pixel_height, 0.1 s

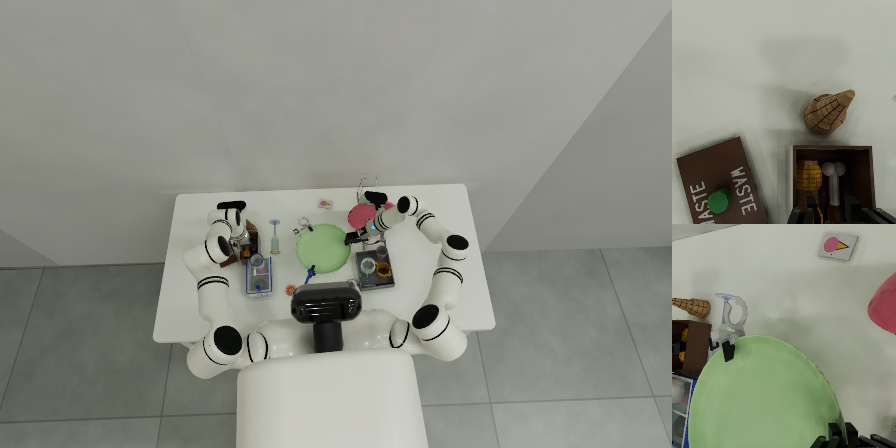R 29 1324 614, -57 82 2, 80 55 22, 5. L -342 1384 629, -1 98 17, 99 -1 11, 27. Camera 1438, -1 89 46, 100 1 0

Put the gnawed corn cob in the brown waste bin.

R348242114500500500495 L248245063500500500499
